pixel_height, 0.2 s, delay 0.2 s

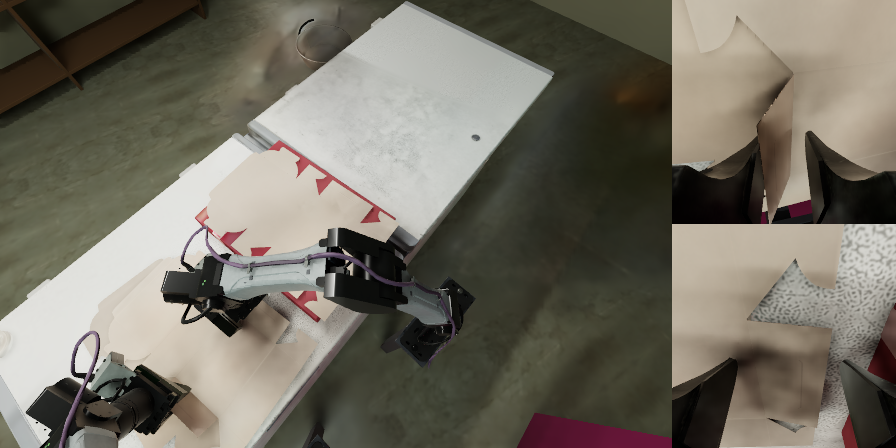R -198 758 139, -14 98 13, 62 -2 79, 85. L -323 746 -40, 0 95 31, 57 -26 78, 30. Camera 777, 0 91 42, 100 0 0

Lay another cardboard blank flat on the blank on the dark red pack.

R251308017500500500501 L173393065519499493488
